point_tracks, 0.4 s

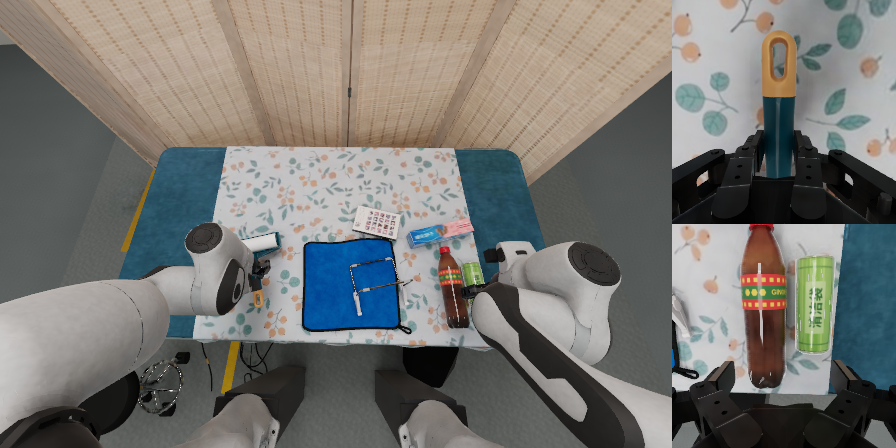R 378 184 687, 2 39 92, 100 -3 -1, 85. L -246 156 808, 2 40 92, -97 22 -8, 25. Camera 863, -2 -39 -92
0: (510.1, 287.4, 0.577)
1: (462.5, 295.8, 0.688)
2: (503.2, 294.8, 0.687)
10: (241.2, 265.3, 0.698)
11: (247.3, 277.3, 0.806)
12: (262.2, 273.8, 0.810)

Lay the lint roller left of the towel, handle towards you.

10: (243.5, 275.6, 0.719)
11: (253.4, 283.8, 0.830)
12: (259.8, 283.6, 0.829)
